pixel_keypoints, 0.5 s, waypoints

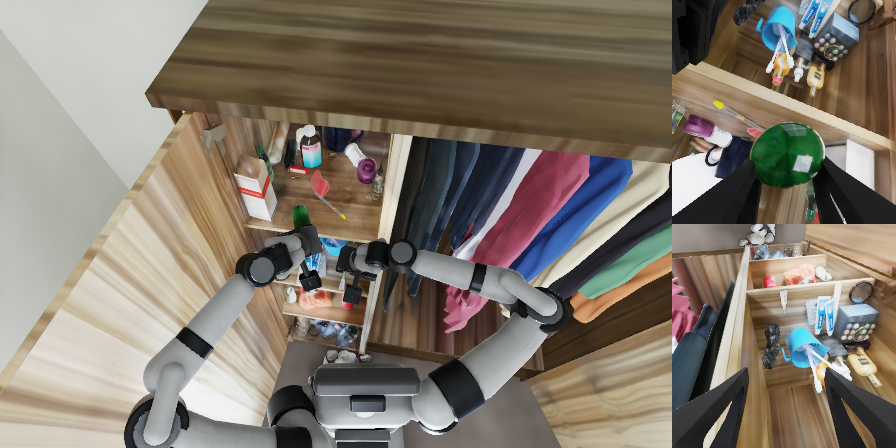R 52 126 1025, -10 32 94, -97 -26 -2, 61. L -79 35 918, 8 -14 99, -95 30 11, 36. Camera 860, -2 -54 -84

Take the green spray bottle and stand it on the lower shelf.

R542540425539574428508559414 L450594466465567466481561451
